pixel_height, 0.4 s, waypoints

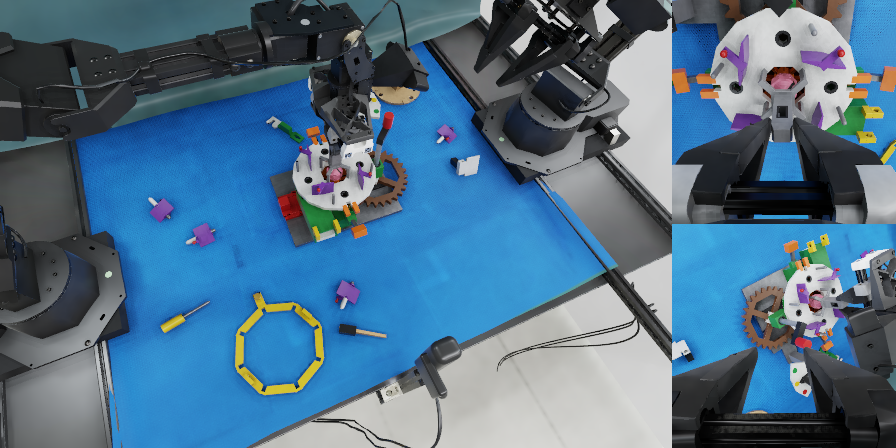R 222 348 415, -50 81 -30, -86 -51 7, 36. L 12 490 400, -1 100 0, 36 0 -93, 16. Camera 646, 2 89 46, 100 -2 0

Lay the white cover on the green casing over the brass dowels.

R497069298500500500501 L337146151500500500484
